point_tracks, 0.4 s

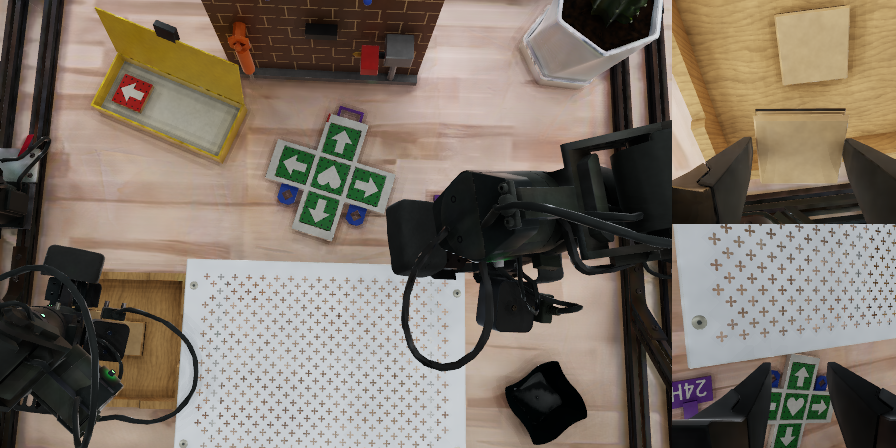R 99 40 525, -44 31 84, -89 -10 -44, 28. L -329 132 657, -17 14 98, -16 97 -17, 45. Camera 742, 0 -14 -99
0: (520.3, 227.9, 0.424)
1: (451.3, 264.4, 0.536)
2: (413.1, 261.5, 0.514)
10: (42.8, 333.3, 0.540)
11: (72.8, 352.7, 0.651)
12: (85.2, 301.4, 0.662)

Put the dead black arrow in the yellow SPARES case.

0: (520.3, 227.7, 0.424)
1: (451.1, 264.4, 0.535)
2: (413.2, 261.5, 0.514)
10: (70.1, 254.9, 0.525)
11: (97.8, 281.8, 0.640)
12: (130.7, 245.3, 0.648)
